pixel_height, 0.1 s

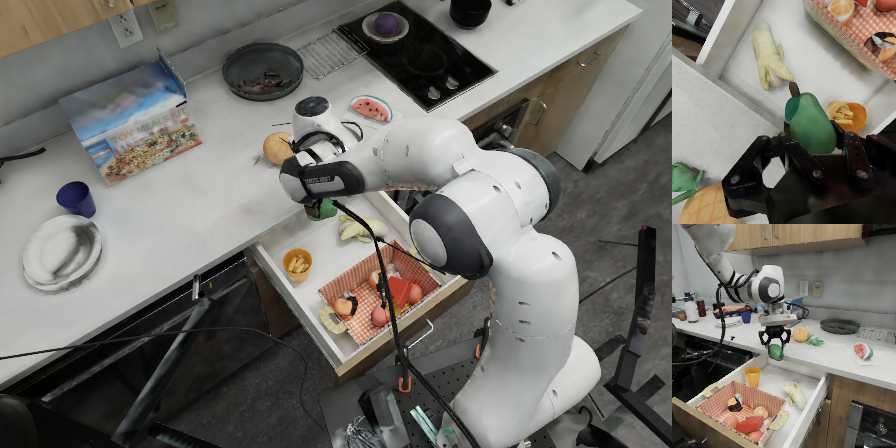R -42 1006 706, 1 100 0, -27 1 -96, 56. Camera 1239, 0 84 54, 100 0 0

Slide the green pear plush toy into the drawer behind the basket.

R329222212500494502460
